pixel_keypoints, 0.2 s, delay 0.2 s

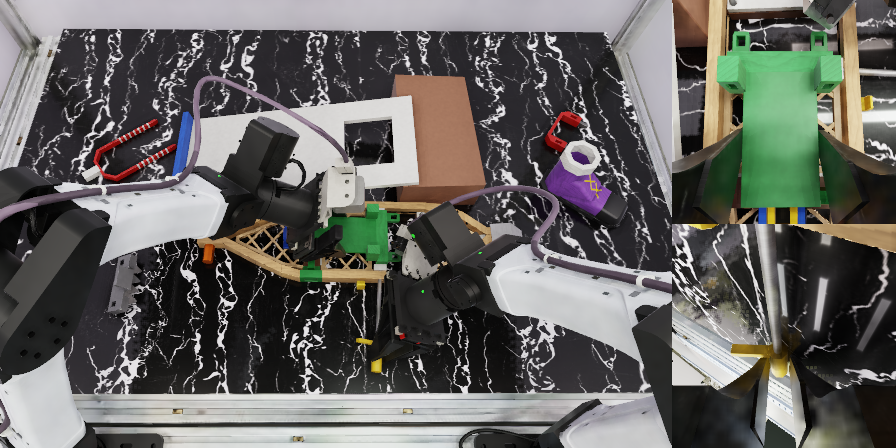R 64 178 704, -56 47 68, 83 29 48, 15. L 7 13 761, 83 25 50, -2 91 -42, 58. Camera 724, 1 -45 -89

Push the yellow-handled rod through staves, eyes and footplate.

R603612514539650520549655510 L434497501502564496504509495
